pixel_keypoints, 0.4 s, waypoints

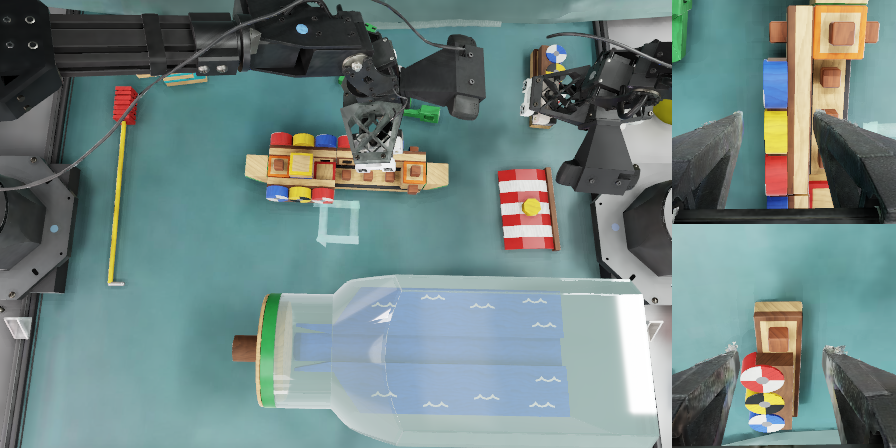R 315 -161 657, 1 -6 100, -100 -8 1, 46. L 65 -121 615, 26 22 94, -4 98 -21, 37. Camera 667, 1 -21 -98

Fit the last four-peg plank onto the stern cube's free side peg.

R761306523737337519695331519 L531301499549394500548339498
